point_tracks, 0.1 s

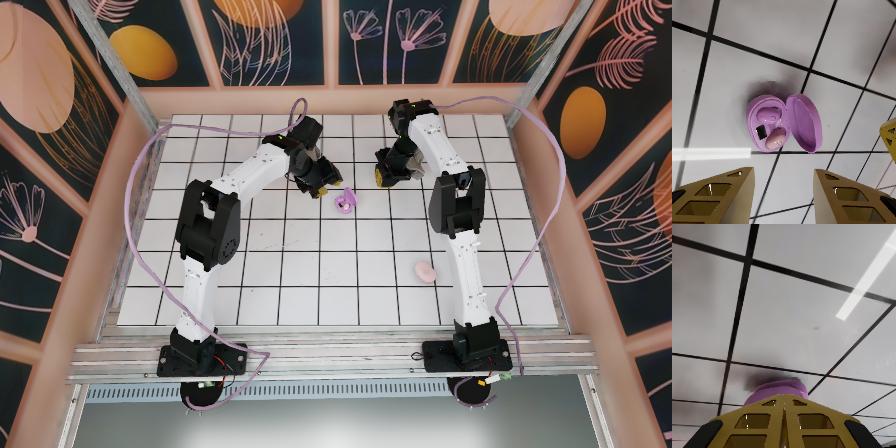R 124 -111 1068, -36 58 73, 33 81 -49, 0. L -15 -100 1030, 49 27 83, 80 -52 -30, 27. Camera 953, 0 -48 -88
0: (402.0, 152.2, 0.980)
1: (379.7, 180.8, 1.072)
2: (382.5, 186.3, 1.063)
10: (305.2, 168.6, 0.931)
11: (337.5, 181.2, 1.023)
12: (323.3, 191.1, 1.037)

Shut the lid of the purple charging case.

0: (386.5, 155.4, 0.989)
1: (365.4, 181.7, 1.085)
2: (367.5, 187.4, 1.075)
10: (292.4, 163.0, 0.907)
11: (326.3, 176.8, 1.000)
12: (312.2, 186.7, 1.013)
